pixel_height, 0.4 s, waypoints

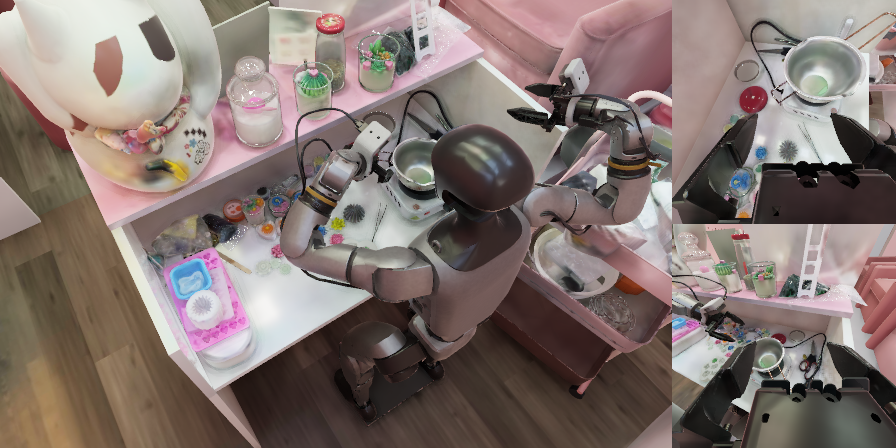R 372 673 718, -78 31 55, 59 5 81, 82. L 92 823 682, 46 66 60, 74 9 -67, 81. Camera 1005, 1 84 54, 100 -1 0

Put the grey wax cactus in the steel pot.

R522100331 L352206054464494515501
